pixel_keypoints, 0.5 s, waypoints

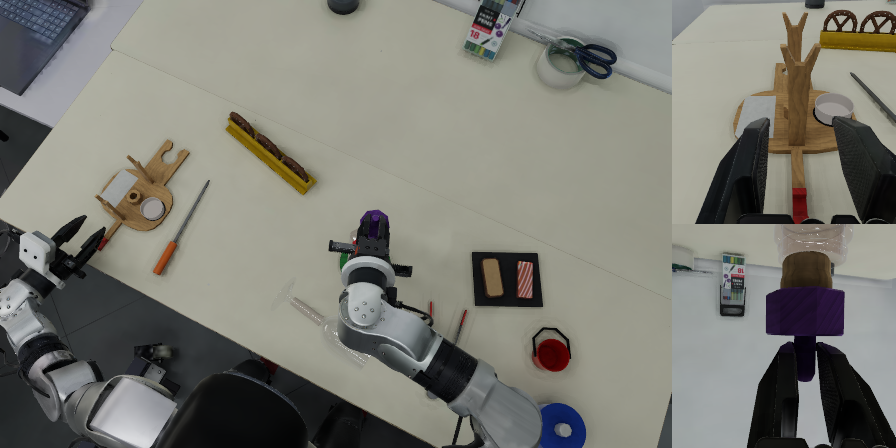R 55 -5 761, 13 -70 70, -99 -13 5, 12. L -409 6 917, 52 -73 44, 85 50 -17, 35. Camera 940, 0 -32 -95

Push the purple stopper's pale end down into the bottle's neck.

R531599517544504519530501518 L204588500269516501246494500
